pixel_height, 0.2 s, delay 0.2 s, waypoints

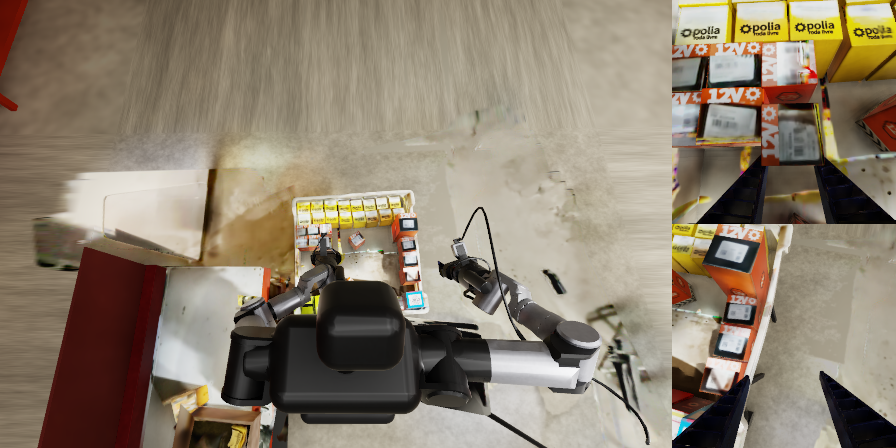R 401 1202 234, -18 82 55, 95 0 31, 69. L -60 1373 311, -3 77 63, 100 -1 6, 44. Camera 1450, -1 95 30, 100 1 0

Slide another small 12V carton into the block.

R448259249500500500501 L326248094500500501519
